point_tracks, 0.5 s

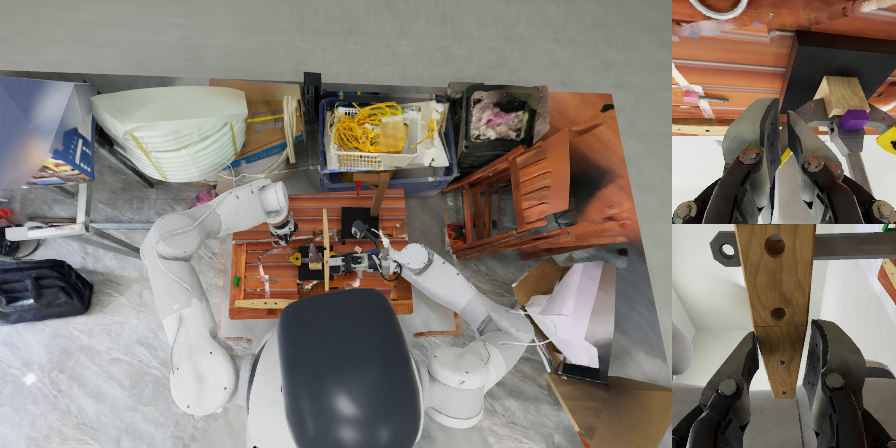R -19 118 1111, -100 4 0, 1 30 95, 31. L -157 47 1252, 13 49 86, 97 -24 -1, 3. Camera 1325, 0 -30 -95
0: (370.1, 262.1, 1.111)
1: (329.5, 261.9, 1.087)
2: (329.9, 265.3, 1.136)
10: (279.7, 220.4, 1.148)
11: (292.3, 237.4, 1.252)
12: (285.7, 239.0, 1.252)

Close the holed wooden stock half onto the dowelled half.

0: (367.9, 262.3, 1.114)
1: (327.5, 262.6, 1.095)
2: (327.6, 264.8, 1.127)
10: (279.5, 220.2, 1.147)
11: (292.0, 237.1, 1.251)
12: (285.4, 238.8, 1.251)
